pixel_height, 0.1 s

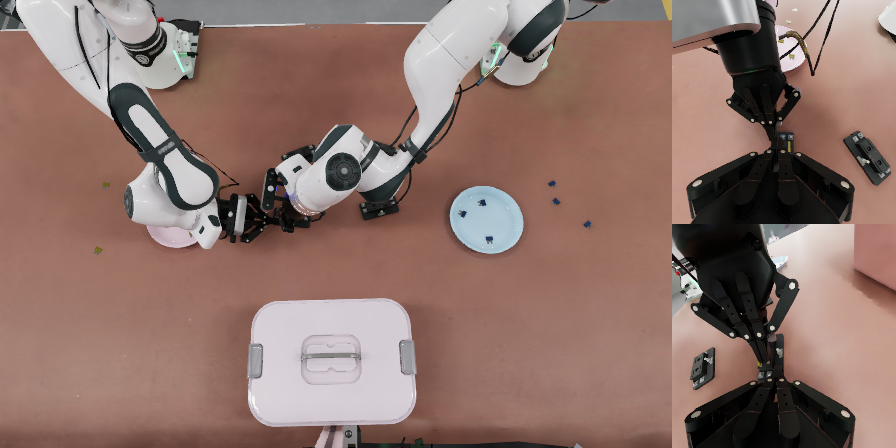R -189 1012 382, 71 69 14, -10 31 -95, 1. L -162 980 390, -46 88 13, 11 -9 99, 3. Camera 1034, -2 94 35, 100 2 0

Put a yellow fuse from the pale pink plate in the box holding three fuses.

R272221022500500500499 L282212056501500499497
